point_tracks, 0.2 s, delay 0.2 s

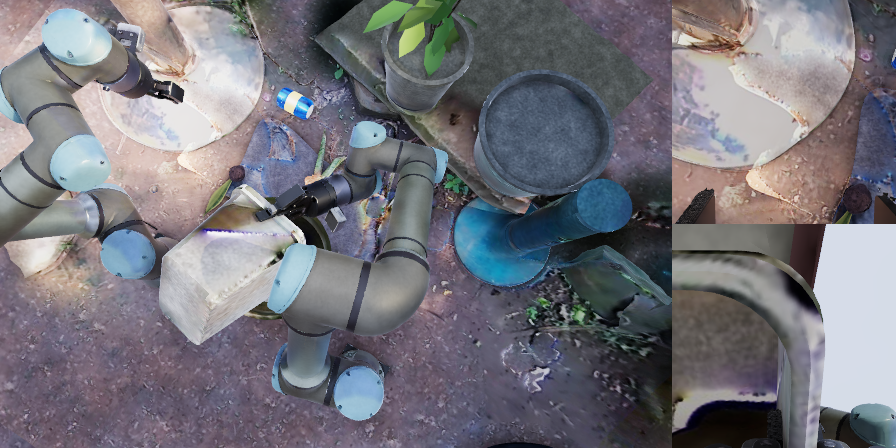R -152 -12 814, -76 32 -57, 33 -57 -75, 14. L -396 -283 875, -5 -5 100, 98 17 5, 87. Camera 1180, -2 -21 -98
0: (308.5, 201.7, 0.882)
1: (260.7, 222.9, 0.826)
2: (263.7, 213.2, 0.801)
10: (132.0, 79.2, 0.755)
11: (181.7, 100.8, 0.878)
12: (133.0, 92.0, 0.872)

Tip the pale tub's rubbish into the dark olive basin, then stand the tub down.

0: (314.0, 194.0, 0.828)
1: (260.6, 216.9, 0.802)
2: (260.0, 212.2, 0.784)
10: (132.0, 79.2, 0.755)
11: (181.8, 100.8, 0.878)
12: (133.0, 92.0, 0.872)
